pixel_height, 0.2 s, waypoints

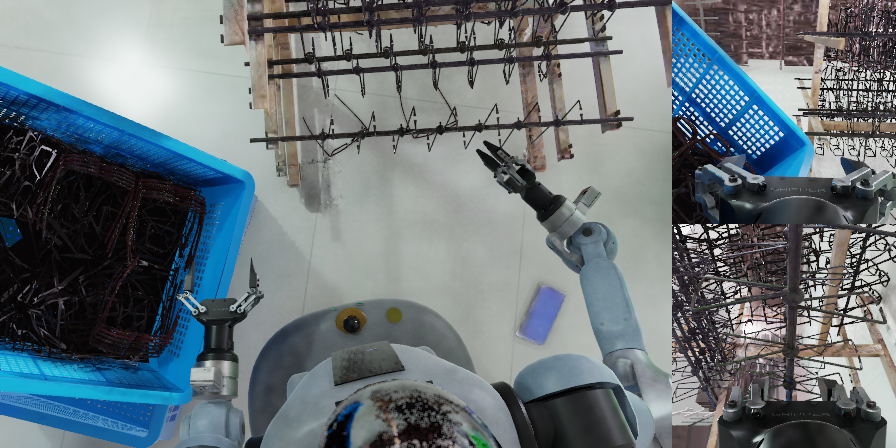R 309 1067 330, -72 0 69, 0 100 0, 54. L -207 966 90, -4 27 96, 100 0 4, 104. Camera 1525, 0 99 16, 100 0 0

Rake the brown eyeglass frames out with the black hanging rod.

R480145456500500500498
